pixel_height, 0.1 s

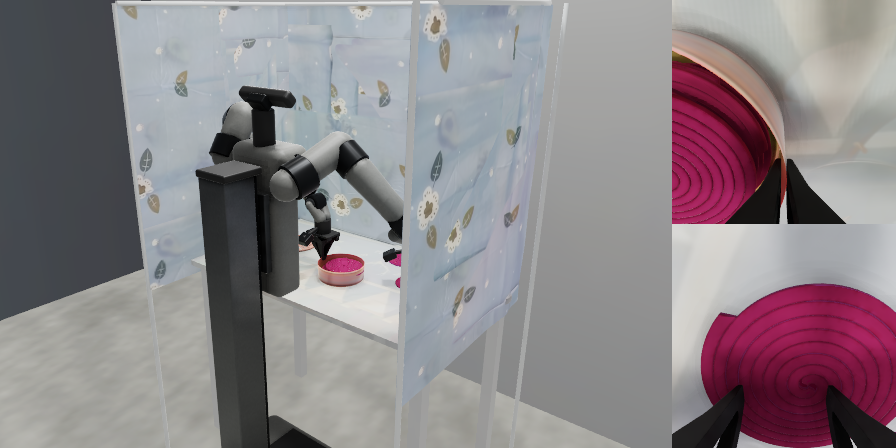R 259 836 1741, 0 100 -1, 9 1 100, 51. L -43 795 1853, 1 100 0, -76 1 65, 3. Camera 852, 0 34 94, 100 0 0

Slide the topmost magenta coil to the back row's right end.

R419283016499496499501 L324257057500500500497
